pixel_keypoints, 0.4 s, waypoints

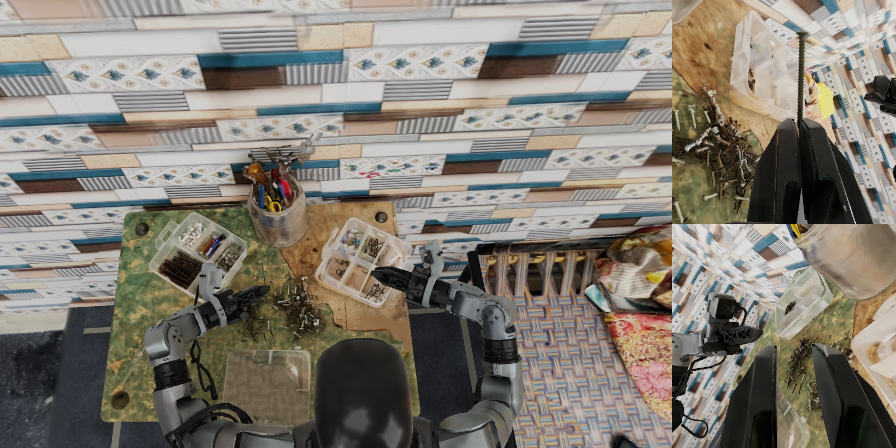R 80 91 972, -91 -29 30, 34 -11 93, 18. L -140 126 1008, 81 -36 46, 48 -5 -88, 2. Camera 1095, 1 -45 -89

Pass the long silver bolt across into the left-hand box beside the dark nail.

R604605500540576497546570503 L359629494416594515412593508
